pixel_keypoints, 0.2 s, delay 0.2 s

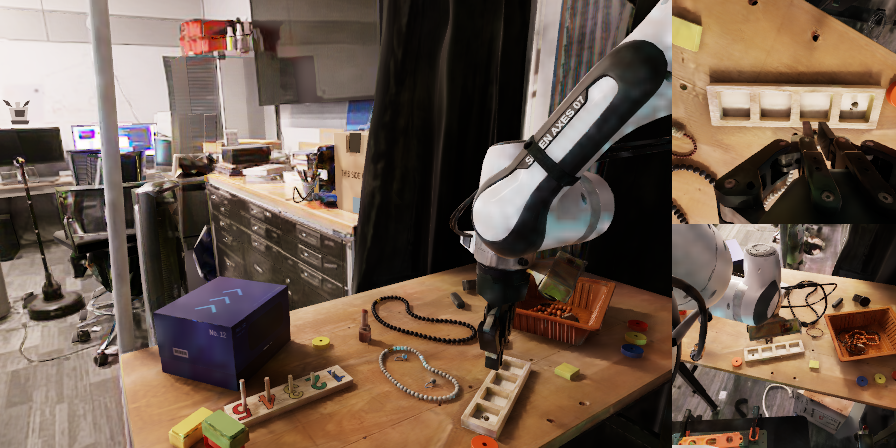R 255 218 710, 2 97 25, -57 21 -79, 7. Camera 466, -3 -97 -25

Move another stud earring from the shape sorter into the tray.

R679550568676646560673653570
